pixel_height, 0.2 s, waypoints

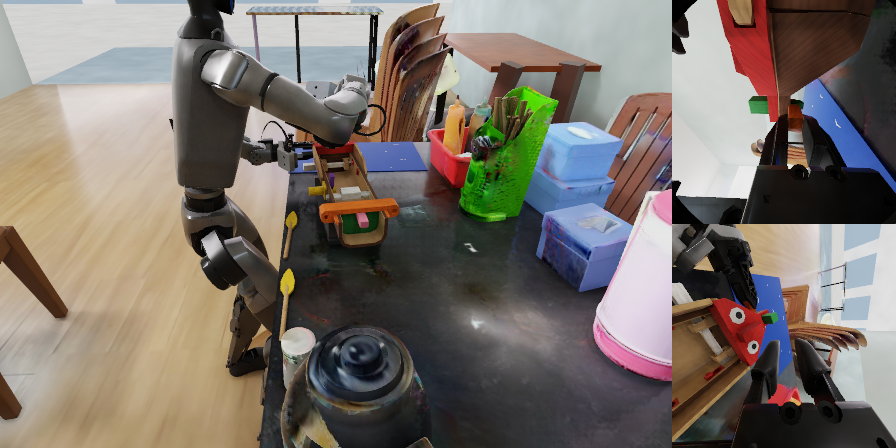R 2 318 1006, -23 54 81, 16 -80 58, 17. L -50 442 1071, 98 1 18, 0 100 -3, 14. Camera 519, 0 54 84, 100 0 0

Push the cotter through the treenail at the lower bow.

R339114200495502500501 L318150078500500499486
